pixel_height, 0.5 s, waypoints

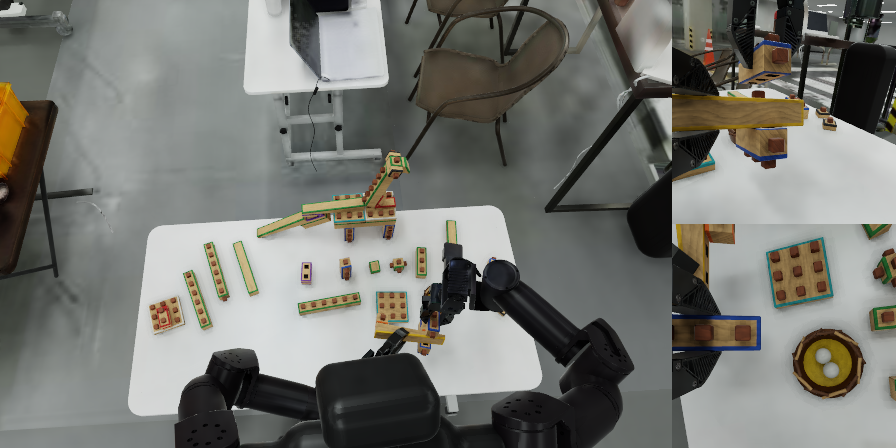R 246 1296 359, -7 99 -11, 98 5 -17, 31. L 164 1339 322, 64 35 68, -12 93 -36, 31. Camera 1464, -1 89 45, 100 1 0

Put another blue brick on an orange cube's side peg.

R432321162501500500469 L401336123500499500469
